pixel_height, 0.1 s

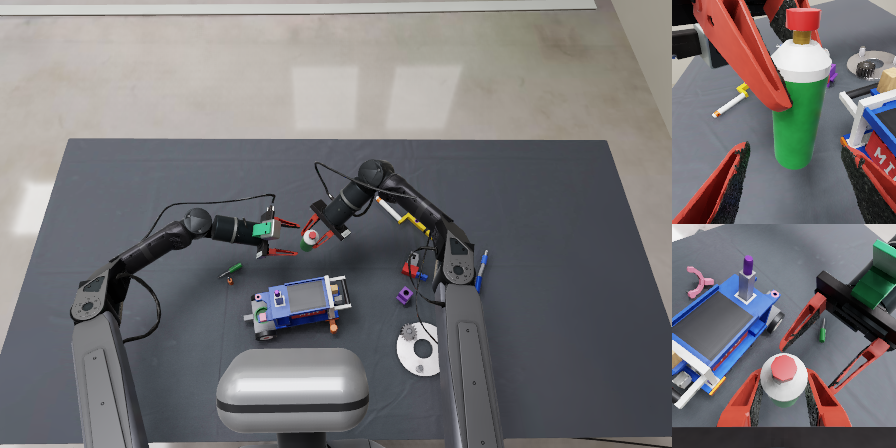R -44 989 455, -62 70 -35, -68 -25 69, 36. L -87 1021 466, 91 41 3, -6 20 -98, 61. Camera 1208, 2 89 45, 100 -2 0

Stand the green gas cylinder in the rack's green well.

R310239219500500500464 L292240185500499500501
